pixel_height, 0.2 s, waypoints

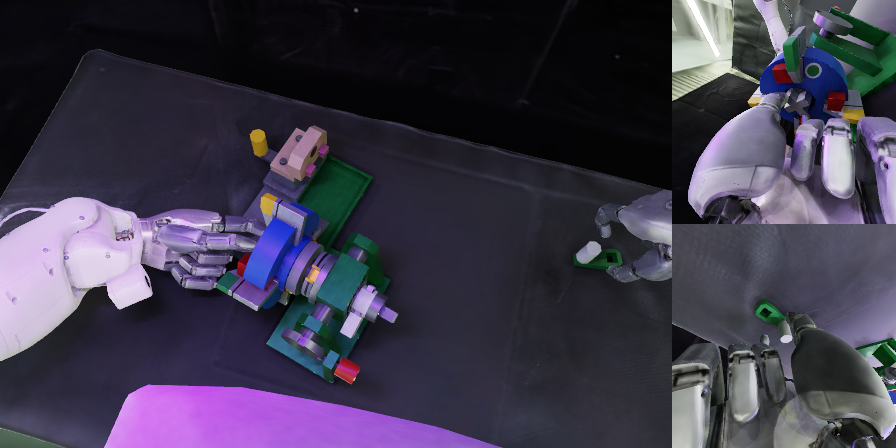R 391 746 279, -2 100 -2, -6 -2 -100, 45, tips -49 -66 201, -45 -119 202, -21 -75 99, -2 -79 92, 15 -87 82. L -102 695 265, 91 -18 -38, 33 87 37, 40, tips -49 73 199, -48 124 200, -20 75 102, 0 77 96, 19 83 84. Camera 796, 0 92 40, 100 0 0

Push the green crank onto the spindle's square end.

R615250043501499500502t500500500i500500500l500500500 L258248101500500502460t500499500i499501500m500500500r500500500
